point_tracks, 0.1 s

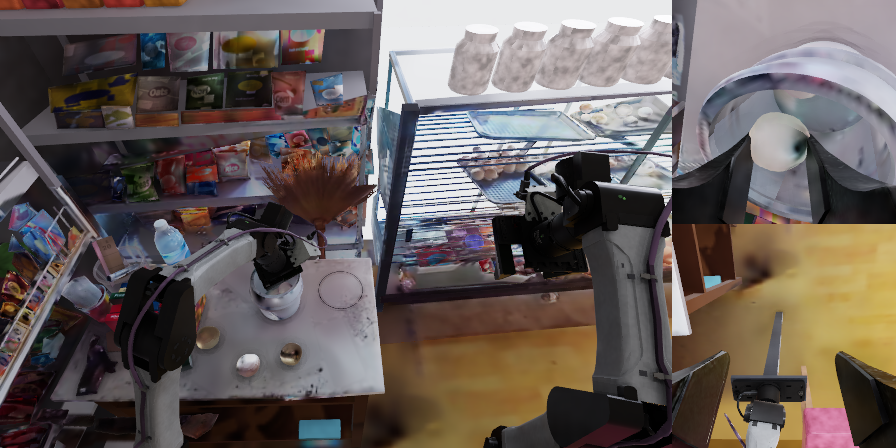R 347 89 636, 0 30 95, 100 -1 1, 87. L -167 144 901, 13 43 89, 44 78 -44, 41. Camera 825, -1 -70 -71
0: (563.2, 258.2, 0.522)
1: (493.6, 272.0, 0.636)
2: (550.8, 271.1, 0.637)
10: (257.0, 264.0, 0.794)
11: (276.6, 288.7, 0.888)
12: (268.4, 269.0, 0.914)

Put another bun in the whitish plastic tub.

10: (256.4, 265.5, 0.794)
11: (276.2, 289.7, 0.888)
12: (268.1, 270.5, 0.914)
